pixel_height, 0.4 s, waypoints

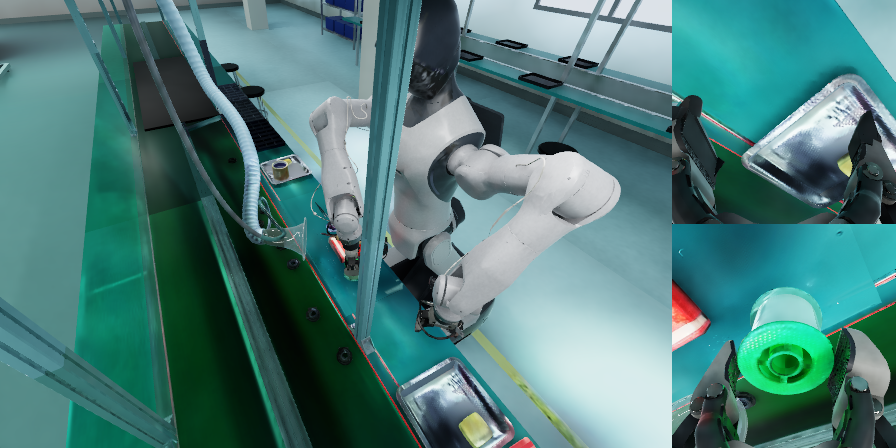R 67 854 685, 14 99 -1, -7 0 -100, 71. L 301 849 443, 5 98 17, 96 0 -29, 99. Camera 985, 0 69 73, 100 0 0

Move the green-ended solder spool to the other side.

R344246133499555500479 L436329136500500500501
